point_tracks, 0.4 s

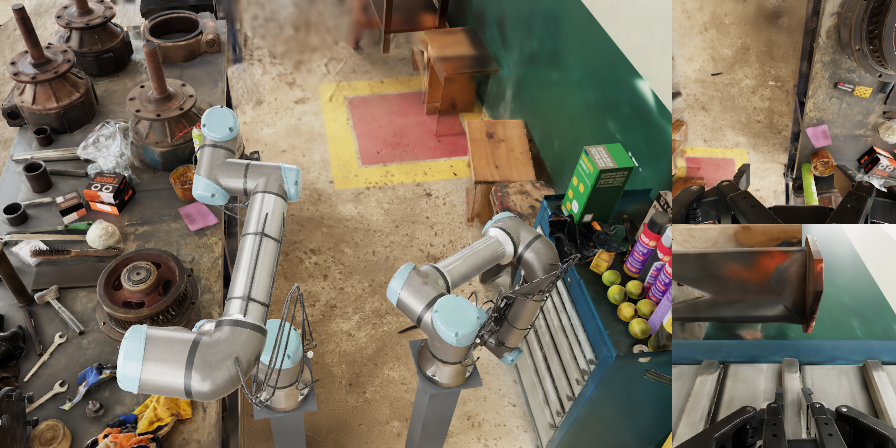R 670 276 2277, 74 -50 46, 0 -68 -73, 21. L -259 -127 1541, -7 26 96, -98 14 -11, 88. Camera 2138, 0 -68 -73
0: (495.5, 315.9, 2.222)
1: (514.2, 301.1, 2.292)
2: (516.6, 294.5, 2.261)
10: (229.2, 156.6, 1.425)
11: (212.4, 176.6, 1.535)
12: (255.1, 171.2, 1.547)

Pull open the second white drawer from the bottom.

0: (487.7, 316.7, 2.220)
1: (507.0, 300.1, 2.283)
2: (508.2, 296.9, 2.268)
